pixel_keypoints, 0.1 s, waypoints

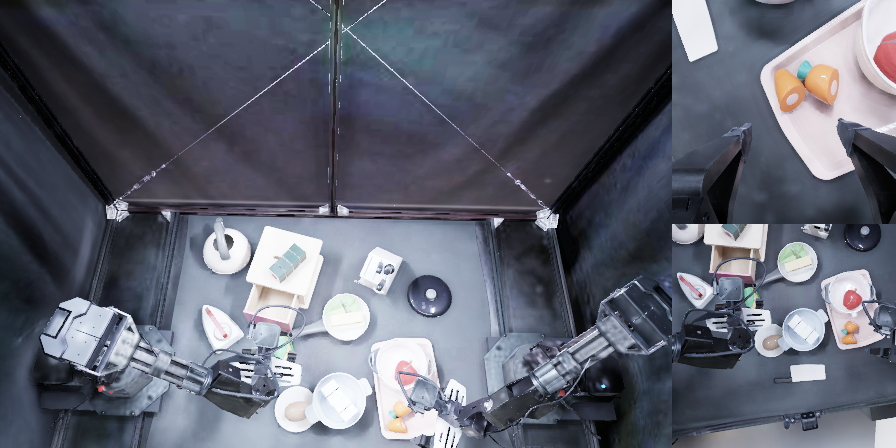R 179 428 1090, -51 37 78, 38 -72 59, 67. L -141 290 1149, 8 -20 98, -99 -10 6, 65. Camera 1242, 2 -45 -89

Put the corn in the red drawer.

R622791500577826500588769500 L434751505422699500463702502
